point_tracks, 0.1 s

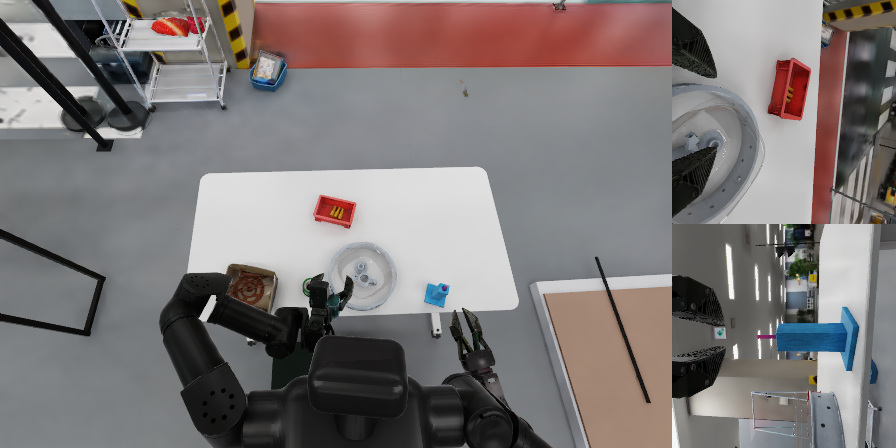R 379 270 1053, -22 -89 39, -97 20 -11, 23. L -2 165 1117, 20 -52 83, 98 7 -19, 74. Camera 1227, 2 -41 -91
0: (474.7, 352.7, 1.007)
1: (466.4, 310.4, 1.056)
2: (453.2, 313.6, 1.051)
10: (327.3, 301.1, 1.017)
11: (349.7, 276.3, 1.108)
12: (321.5, 273.4, 1.126)

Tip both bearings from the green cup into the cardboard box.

0: (474.8, 352.7, 1.007)
1: (466.5, 310.4, 1.056)
2: (453.2, 313.6, 1.051)
10: (320.1, 310.3, 1.038)
11: (342.4, 282.9, 1.123)
12: (314.1, 280.0, 1.140)
